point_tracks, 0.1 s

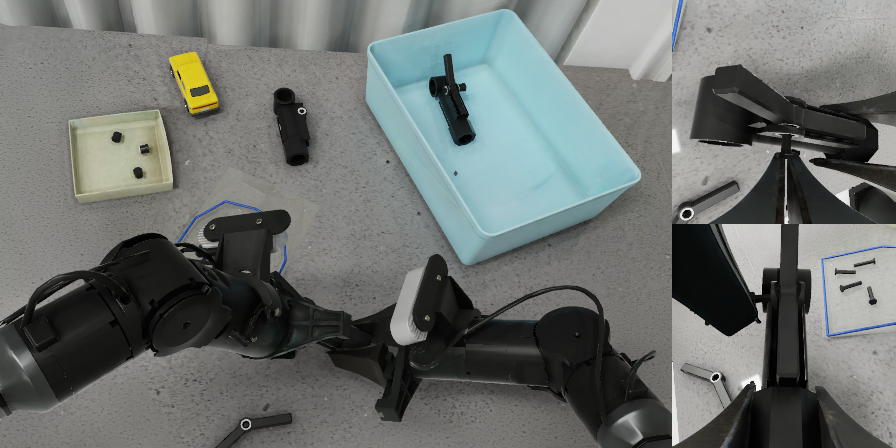R 17 122 651, -87 6 48, 33 -64 69, 30. L -40 105 615, 36 30 88, 93 -7 -36, 0. Camera 714, 11 -50 -86
0: (468.8, 348.4, 0.593)
1: (345.2, 364.4, 0.634)
2: (360.8, 326.3, 0.668)
10: (230.1, 312.5, 0.509)
11: (303.4, 334.3, 0.611)
12: (284.4, 334.5, 0.619)

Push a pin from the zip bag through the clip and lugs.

0: (464.5, 354.4, 0.587)
1: (343.3, 365.9, 0.632)
2: (348.2, 349.5, 0.646)
10: (233.2, 297.0, 0.515)
11: (305.6, 316.5, 0.619)
12: (286.8, 317.2, 0.626)
